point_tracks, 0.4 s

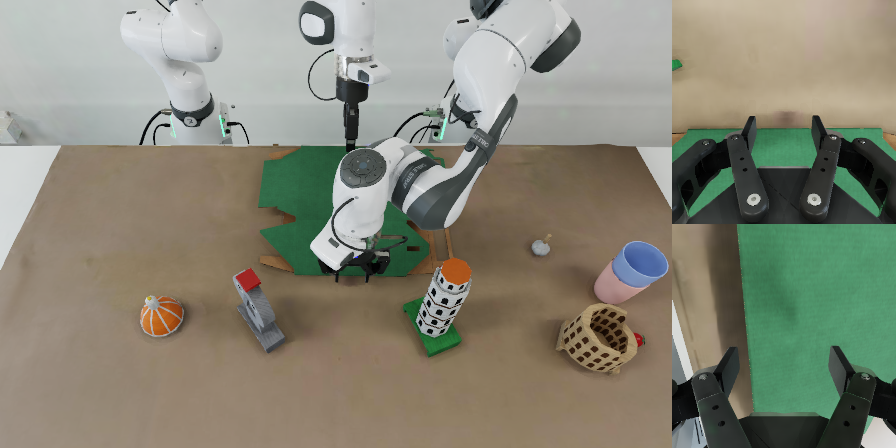R 34 -198 1110, -3 82 57, 1 57 -82, 75. L 33 111 947, -2 57 82, -100 -2 -1, 59. Camera 878, 2 -58 -81
0: (351.9, 95.7, 1.042)
1: (349.0, 135.8, 1.150)
2: (350.2, 152.0, 1.071)
10: (354.8, 246.7, 0.848)
11: (333.0, 276.4, 0.946)
12: (370.7, 277.1, 0.947)

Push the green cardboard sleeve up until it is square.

0: (352.0, 109.8, 1.067)
1: (349.4, 147.9, 1.173)
2: (350.6, 164.5, 1.095)
10: (354.1, 250.0, 0.879)
11: (332.8, 278.8, 0.977)
12: (369.6, 279.4, 0.978)
